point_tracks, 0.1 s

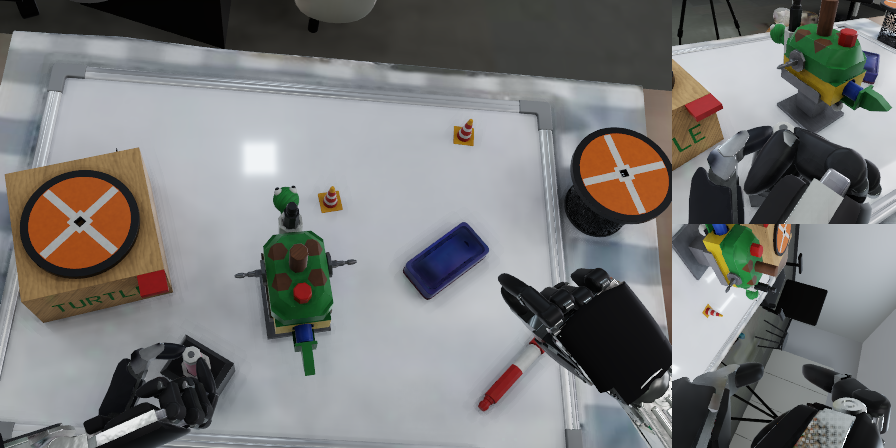R 152 56 666, -74 -52 44, -29 -35 -89, 31, tips 16 18 147, -2 71 141, -6 41 89, -15 37 86, -37 37 81. L -149 136 771, 44 -59 68, 87 46 -16, 16, tips 40 26 134, 54 67 122, 45 47 85, 53 47 79, 68 35 63. Camera 881, 8 -39 -92
0: (629.0, 367.8, 0.613)
1: (509.1, 294.3, 0.689)
2: (504.4, 278.4, 0.643)
3: (0.016, 0.018, 0.147)
4: (-0.002, 0.071, 0.141)
5: (-0.006, 0.041, 0.089)
6: (-0.015, 0.037, 0.086)
7: (-0.037, 0.037, 0.081)
10: (117.9, 448.2, 0.690)
11: (206.8, 364.8, 0.769)
12: (177.1, 347.5, 0.774)
13: (0.040, 0.026, 0.134)
14: (0.054, 0.067, 0.122)
15: (0.045, 0.047, 0.085)
16: (0.053, 0.047, 0.079)
17: (0.068, 0.035, 0.063)

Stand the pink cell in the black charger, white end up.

0: (629.2, 367.6, 0.613)
1: (509.3, 294.9, 0.691)
2: (504.2, 277.6, 0.641)
3: (0.016, 0.019, 0.147)
10: (120.8, 449.8, 0.703)
11: (201.1, 363.7, 0.783)
12: (185.1, 354.4, 0.786)
